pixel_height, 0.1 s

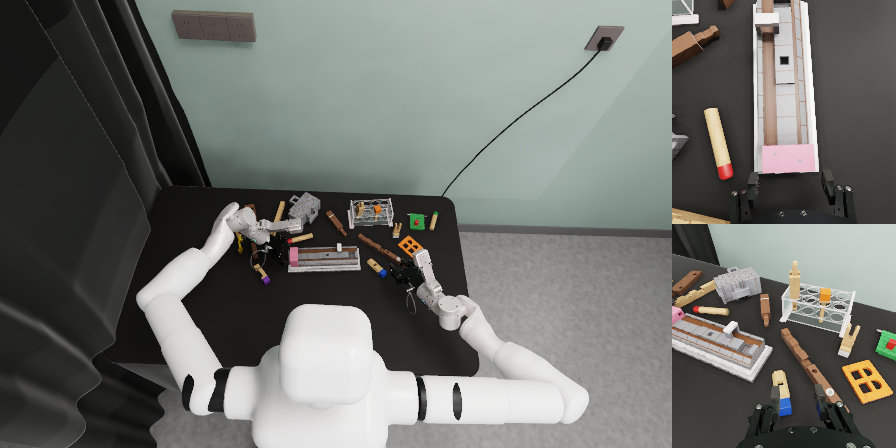R 238 1167 579, -43 43 80, 88 0 47, 35. L -142 1236 654, 50 87 2, 5 -1 -100, 66. Camera 1309, 2 85 53, 100 -3 0

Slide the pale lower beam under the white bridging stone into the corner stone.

R399265142500500500501 L286253075500500500501
